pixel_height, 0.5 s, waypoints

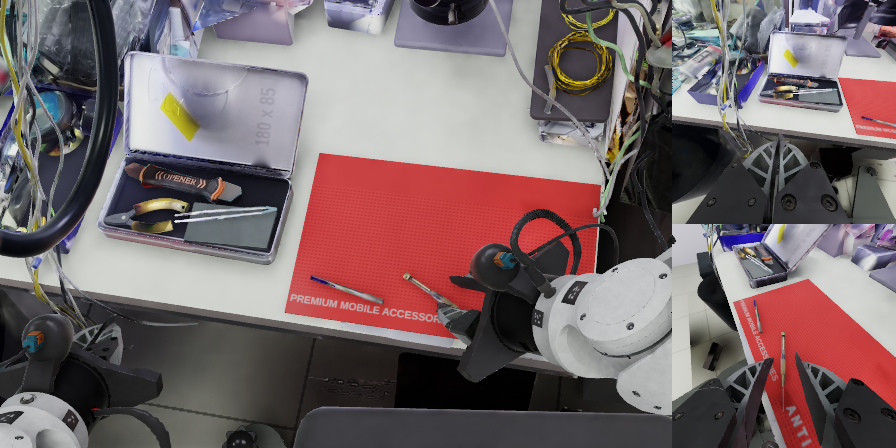R 27 822 323, -54 72 43, 62 -1 79, 33. L -297 781 289, 4 64 76, 100 0 -5, 0. Camera 856, -9 89 44, 99 10 0

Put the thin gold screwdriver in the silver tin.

R444299012500500500499 L111325075500500500500
